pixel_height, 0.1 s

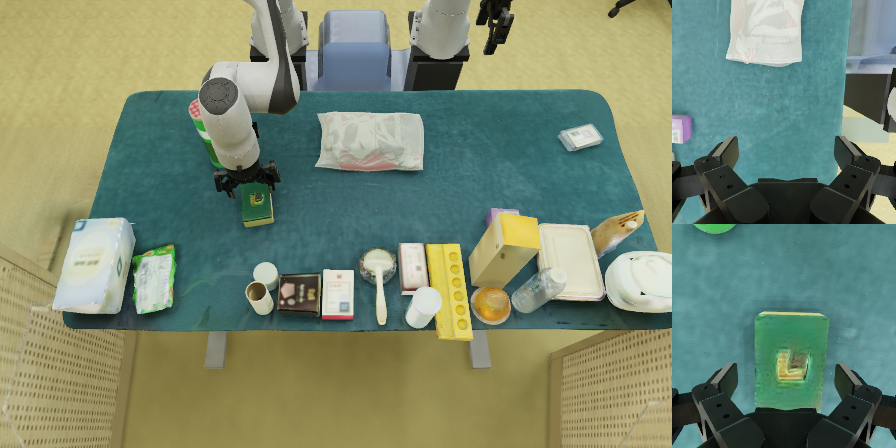R -206 894 542, 0 100 0, 98 0 18, 85. L 316 639 773, -2 100 -1, -2 1 100, 85. Camera 957, 0 89 45, 100 0 0

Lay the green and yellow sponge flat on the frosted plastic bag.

R252195058500503500500
